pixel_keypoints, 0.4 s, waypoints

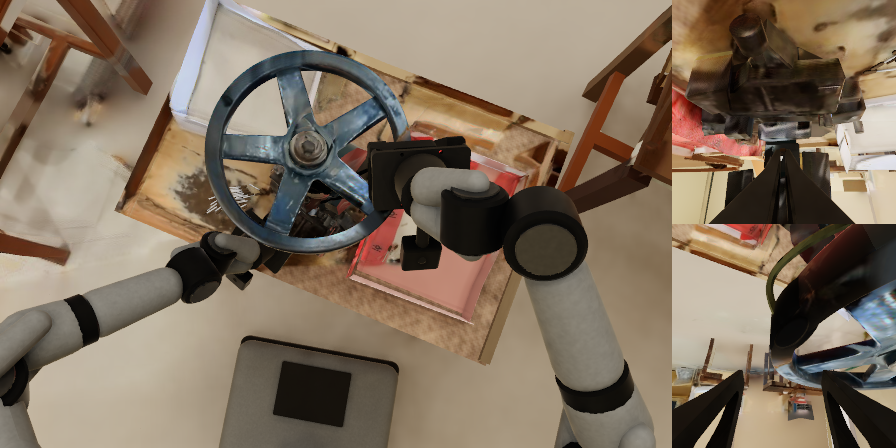R 85 -85 676, -5 -44 90, -100 7 -2, 58. L -87 -2 1015, 40 -36 84, -76 -64 9, 3. Camera 1103, 0 -15 -99

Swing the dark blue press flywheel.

R589446513601387511539393510 L419532504451488502458498503
